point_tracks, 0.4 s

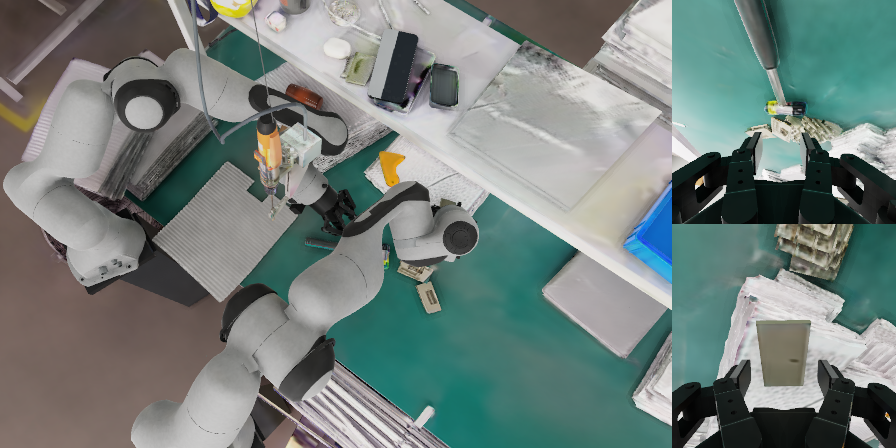R 294 -30 1285, 14 -18 97, -95 -30 8, 59. L 45 8 1303, 63 58 52, 38 -81 45, 35. Camera 1369, 0 -28 -96
0: (450.5, 220.5, 1.168)
1: (460.7, 217.4, 1.282)
2: (432.1, 208.4, 1.288)
10: (324.3, 200.1, 1.241)
11: (356.3, 219.0, 1.316)
12: (348.9, 235.4, 1.291)

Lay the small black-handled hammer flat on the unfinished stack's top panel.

0: (450.5, 220.5, 1.168)
1: (460.6, 217.4, 1.282)
2: (432.1, 208.5, 1.288)
10: (331.8, 206.7, 1.248)
11: (362.5, 227.0, 1.322)
12: (353.6, 242.9, 1.299)
